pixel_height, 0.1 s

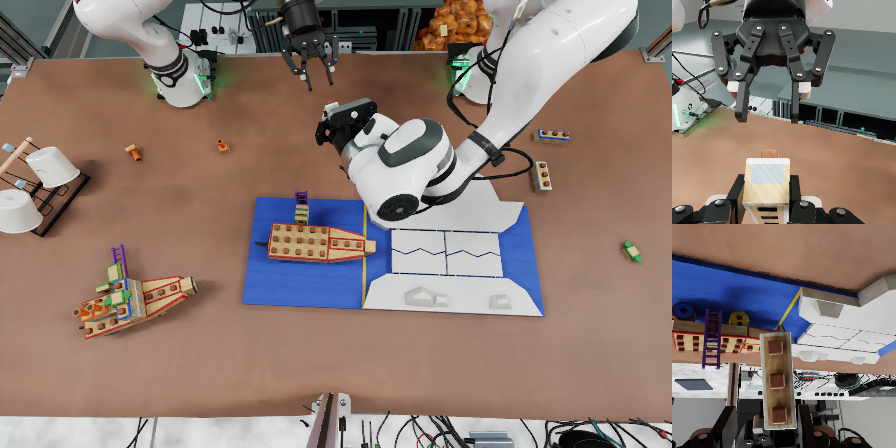R -49 622 576, 26 58 -77, 95 -3 30, 48. L -16 640 502, -31 40 86, 94 -1 34, 32. Camera 936, -2 94 33, 100 2 0

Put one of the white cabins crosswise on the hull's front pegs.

R323084310499495503501 L334115296499500499468
